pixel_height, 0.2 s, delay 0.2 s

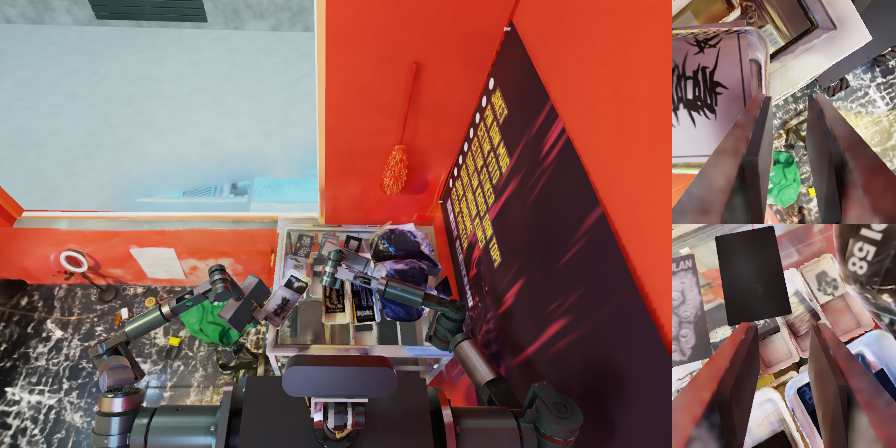R 84 1196 688, 21 85 49, 90 2 -43, 22. L -206 1216 465, 29 95 -9, -53 8 -84, 15. Camera 1291, 2 82 57, 100 -3 0

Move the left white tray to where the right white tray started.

R352266132488522517498 L261320075500500500499
